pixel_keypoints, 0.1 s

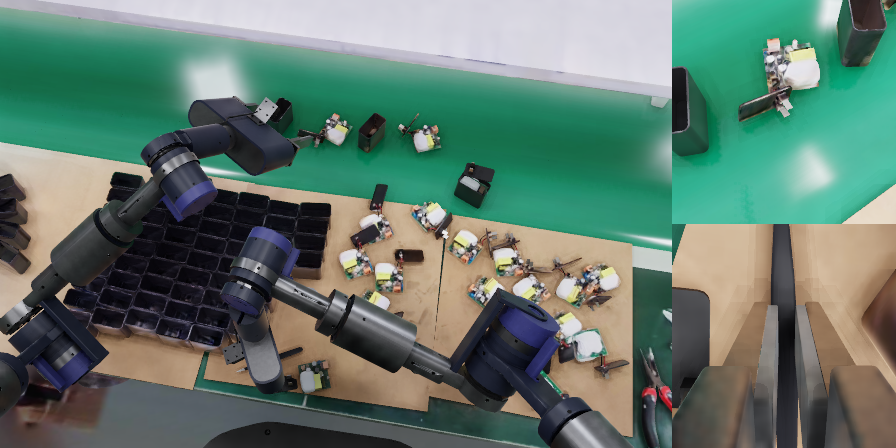R -120 227 1196, 0 43 91, -32 -86 40, 5. L -87 -171 1232, 49 -23 84, 74 61 -27, 88. Camera 1205, 0 -42 -91

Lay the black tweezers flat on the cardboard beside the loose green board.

R423673505431710506428693504 L409366500474381499427326501
